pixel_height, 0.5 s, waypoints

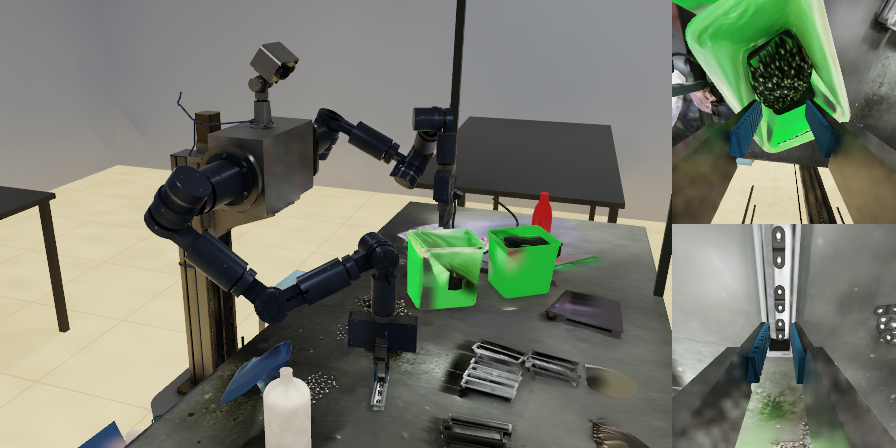R 109 875 1331, 0 100 1, -99 0 17, 19. L 318 649 1811, 1 100 -1, -28 -1 -96, 41. Base. Camera 911, 0 34 94, 100 0 0

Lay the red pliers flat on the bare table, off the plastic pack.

R381372049499500501521 L443220262500500500499 B500500500
